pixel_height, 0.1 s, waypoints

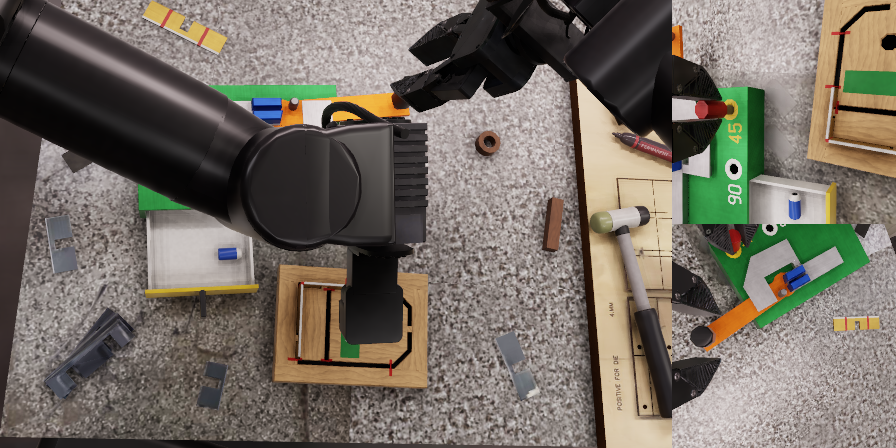R 213 742 342, -31 94 16, 46 0 89, 40. L 134 792 248, -2 94 33, -100 0 -7, 17. Camera 866, 17 96 24, 98 -18 0

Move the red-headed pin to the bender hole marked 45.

R415073124500500500501 L327174074500501500515
